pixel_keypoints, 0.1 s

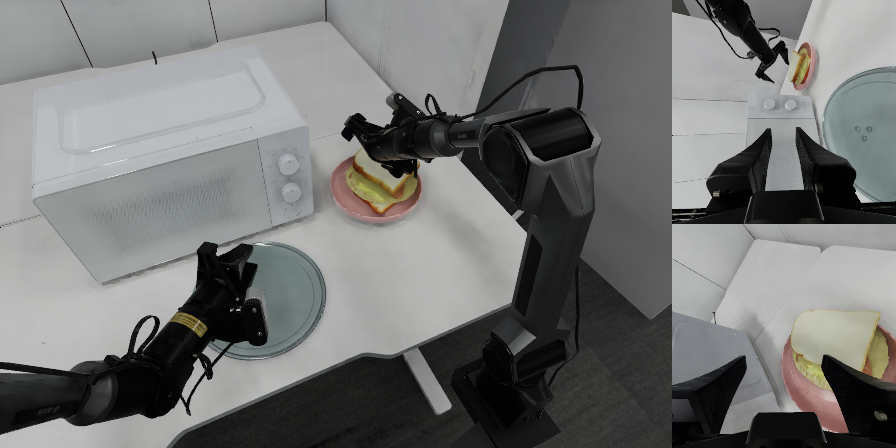R 66 -160 897, -30 -11 95, 78 55 31, 99. L -136 55 650, 34 -58 75, 5 80 60, 30. Camera 727, 0 -64 -77

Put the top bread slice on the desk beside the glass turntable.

R558369513507364511557402512 L366641500414570498408537502
